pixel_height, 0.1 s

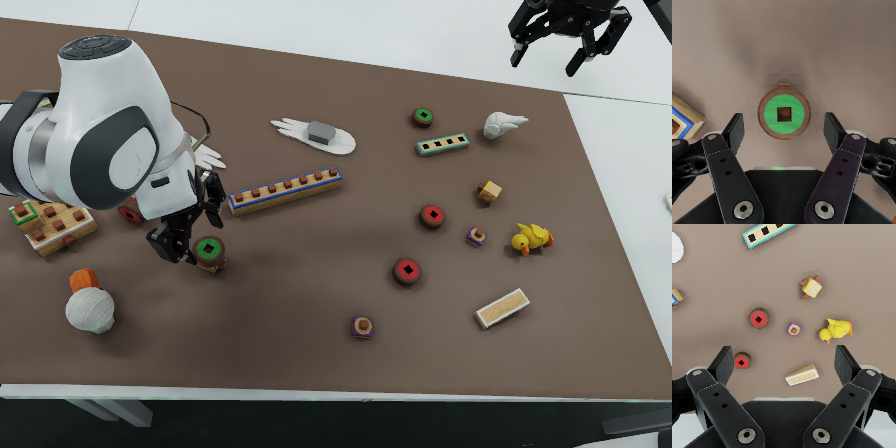R 381 387 553, 0 100 -4, 100 -1 -5, 87. L -109 646 349, 24 97 -10, -41 1 -91, 74. Camera 714, 14 84 53, 99 -16 0

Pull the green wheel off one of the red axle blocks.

L206247056500500500500
